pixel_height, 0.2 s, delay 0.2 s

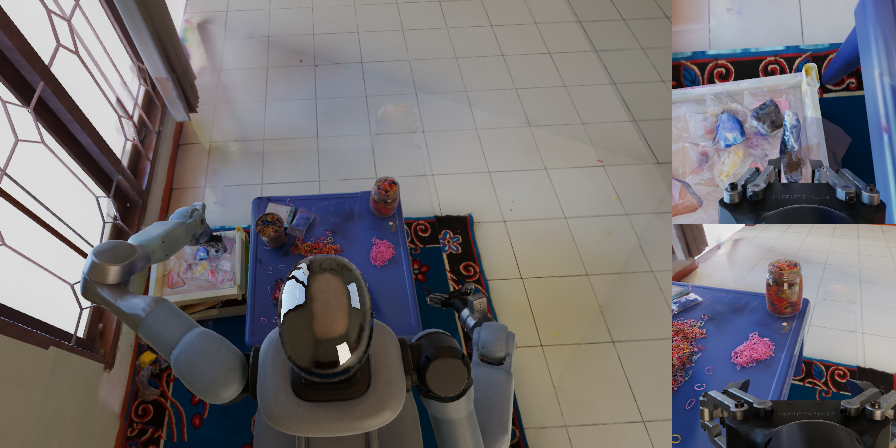R 302 1177 456, -23 60 77, 96 0 29, 104. L -459 1338 656, 1 98 20, 100 0 -3, 27. Camera 1738, -1 87 49, 100 2 0

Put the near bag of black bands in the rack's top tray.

L212255343499510501475
